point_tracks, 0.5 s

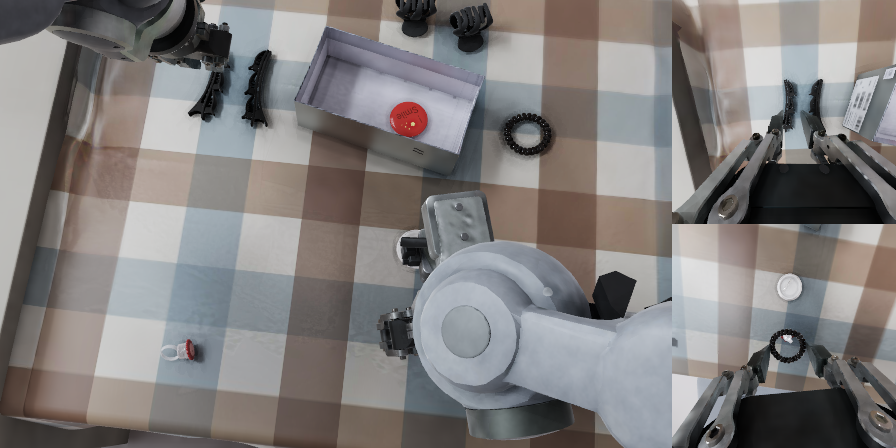R 89 103 675, -2 16 99, 99 -15 4, 53. L -142 -176 758, 5 1 100, 99 15 -5, 24. Camera 745, -1 -25 -97
0: (447.5, 326.4, 0.557)
1: (389.6, 333.5, 0.674)
2: (462.0, 321.6, 0.677)
10: (178.0, 35.0, 0.638)
11: (228.1, 68.5, 0.757)
12: (189.1, 63.0, 0.759)

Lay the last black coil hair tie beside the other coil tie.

0: (535.4, 180.5, 0.597)
1: (472.4, 209.0, 0.715)
2: (530.0, 200.2, 0.717)
10: (178.0, 35.2, 0.638)
11: (227.7, 68.5, 0.757)
12: (189.4, 63.1, 0.759)
